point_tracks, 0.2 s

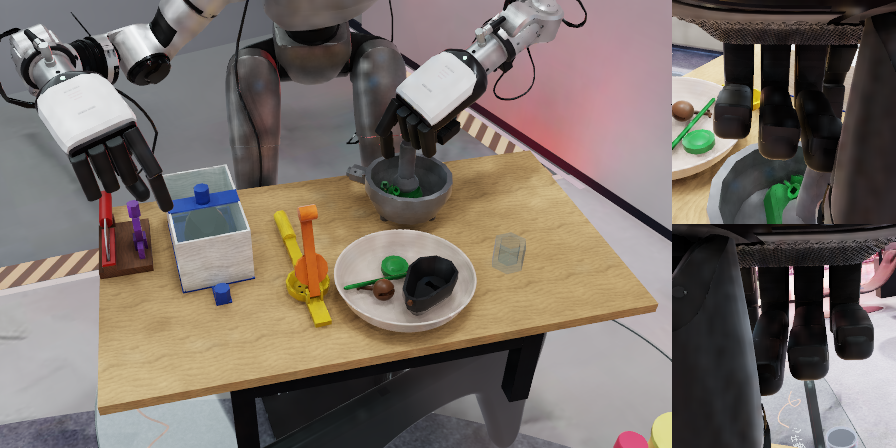R -219 -31 873, 41 74 53, 55 26 -79, 46, tips 6 82 206, -10 180 199, -14 78 131, -32 79 122, -51 87 115. L 114 -116 1107, -23 34 91, 89 -30 34, 52, tips -54 -83 192, -71 -186 184, -50 -79 119, -66 -78 108, -83 -83 96. Camera 874, 0 -79 -62
0: (92.8, 115.5, 0.810)
1: (142.4, 191.9, 0.900)
2: (162.1, 204.7, 0.847)
3: (0.006, 0.082, 0.206)
4: (-0.010, 0.180, 0.199)
5: (-0.014, 0.078, 0.131)
6: (-0.032, 0.079, 0.122)
7: (-0.051, 0.087, 0.115)
10: (440.3, 109.1, 0.998)
11: (431.8, 141.4, 1.119)
12: (390.7, 153.8, 1.095)
13: (-0.054, -0.083, 0.192)
14: (-0.071, -0.186, 0.184)
15: (-0.050, -0.079, 0.119)
16: (-0.066, -0.078, 0.108)
17: (-0.083, -0.083, 0.096)

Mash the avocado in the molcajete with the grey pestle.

0: (92.5, 115.5, 0.810)
1: (141.2, 191.2, 0.902)
2: (163.0, 205.5, 0.844)
3: (0.006, 0.083, 0.207)
4: (-0.010, 0.179, 0.199)
10: (456.3, 87.4, 0.969)
11: (445.0, 122.6, 1.092)
12: (399.1, 137.7, 1.061)
